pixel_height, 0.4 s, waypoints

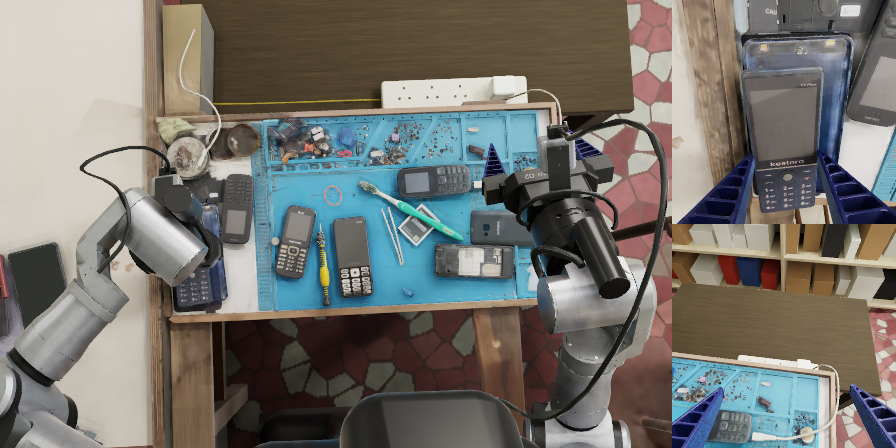R 271 1216 224, -14 59 79, 98 -2 19, 103. L -218 1386 72, 0 100 -1, 99 0 13, 52. Camera 1417, 0 100 9, 100 0 0

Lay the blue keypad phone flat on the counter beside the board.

L187257054502500500459
